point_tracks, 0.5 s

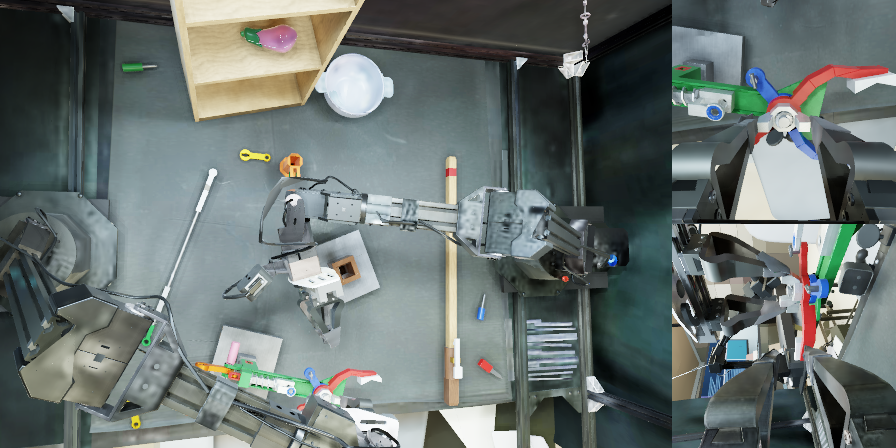R -9 178 696, 20 97 11, -32 -4 95, 18. L -13 273 688, -26 5 96, 96 14 25, 41. Camera 850, 26 -7 -96
0: (314.4, 264.1, 0.683)
1: (333.9, 341.9, 0.678)
2: (326.3, 335.1, 0.714)
10: (350.7, 431.9, 0.573)
11: (346.6, 402.0, 0.696)
12: (308.5, 400.2, 0.681)

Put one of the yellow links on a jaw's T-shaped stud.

0: (314.3, 264.1, 0.683)
1: (333.8, 341.9, 0.679)
2: (326.3, 335.1, 0.714)
10: (350.4, 431.3, 0.574)
11: (350.5, 401.4, 0.699)
12: (303.9, 399.1, 0.680)
